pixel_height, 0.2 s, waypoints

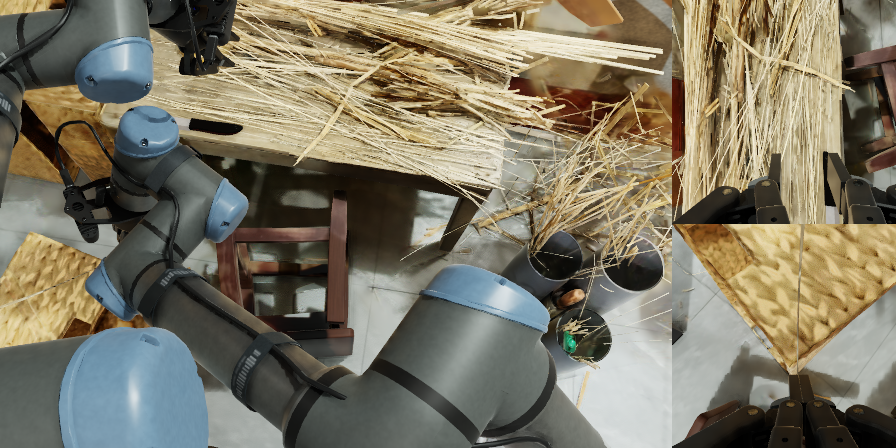R -352 926 324, -37 90 -21, -50 0 87, 1. L -161 712 566, 32 91 26, -18 33 -93, 34. Camera 1010, 0 93 37, 100 0 0

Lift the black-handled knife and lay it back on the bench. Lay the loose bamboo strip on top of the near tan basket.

R117262053499494500499 L235040330505500499500
